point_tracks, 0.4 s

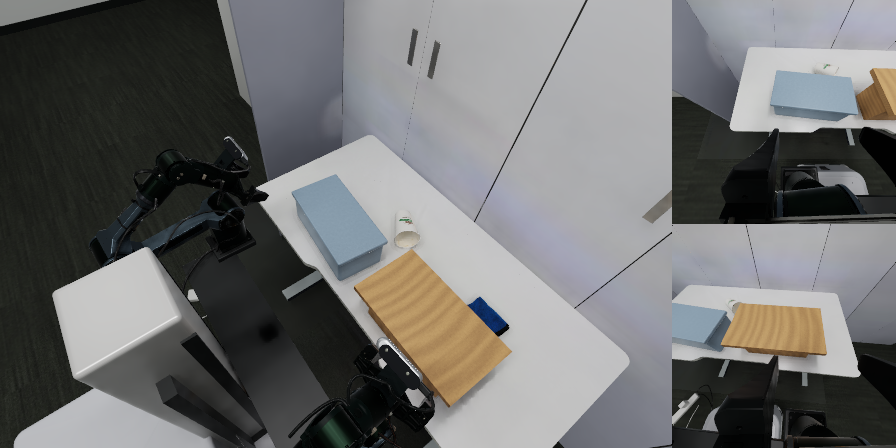R 130 276 662, 58 -3 81, 66 59 -46, 100. L -222 -105 961, 58 9 81, 60 63 -49, 100. Camera 881, 0 -60 -80
0: (373.8, 402.0, 0.564)
1: (382.9, 349.6, 0.689)
2: (431.9, 400.7, 0.634)
10: (214.9, 175.9, 0.863)
11: (264.2, 198.2, 0.931)
12: (242.5, 172.3, 0.990)

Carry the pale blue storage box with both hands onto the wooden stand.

0: (383.4, 391.7, 0.563)
1: (386.9, 345.6, 0.692)
2: (435.5, 396.8, 0.638)
10: (227.3, 163.2, 0.864)
11: (270.1, 194.1, 0.937)
12: (248.1, 169.2, 0.997)
